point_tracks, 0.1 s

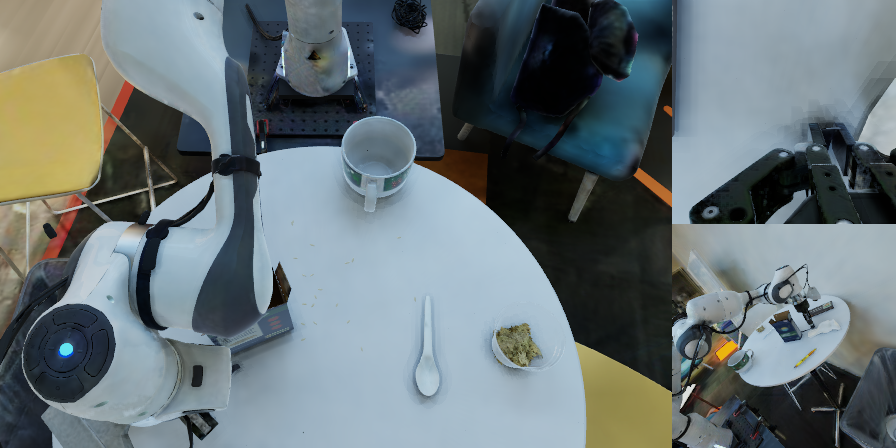R -199 244 670, 0 45 89, -72 -62 31, 13. Camera 725, 0 -45 -89
0: (165.4, 387.7, 0.563)
1: (200.0, 409.5, 0.665)
2: (184.8, 391.7, 0.676)

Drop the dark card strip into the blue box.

0: (161.1, 386.3, 0.550)
1: (193.7, 405.2, 0.654)
2: (184.4, 394.4, 0.661)
